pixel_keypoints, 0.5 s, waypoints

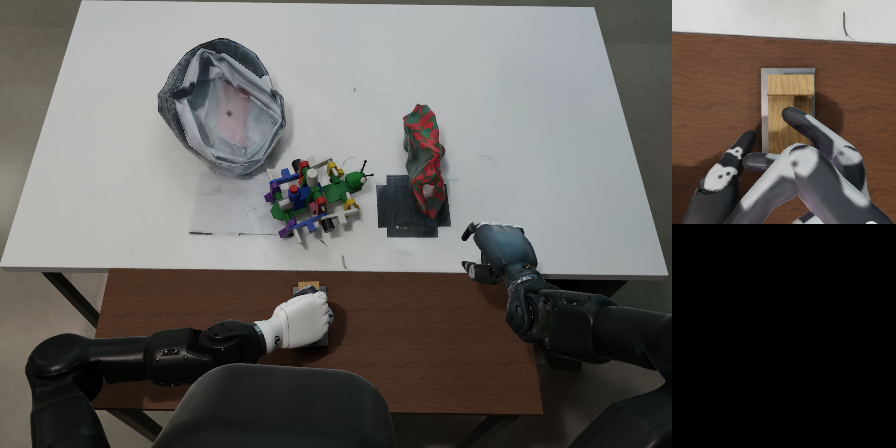R 216 46 1023, -74 9 67, 3 -99 16, 35, tips -74 86 152, -81 140 162, -83 101 130, -110 121 131, -96 103 84. L -53 154 1095, -1 21 98, 100 -3 2, 52, tips 66 89 156, 70 158 161, 74 111 130, 101 133 132, 88 112 84. Camera 1102, 1 -49 -87

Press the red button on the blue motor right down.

R696534500628568499628514500t500501500i500500500r500500500 L464568484483573487453574488t500504499i500492499m500500500r500500500
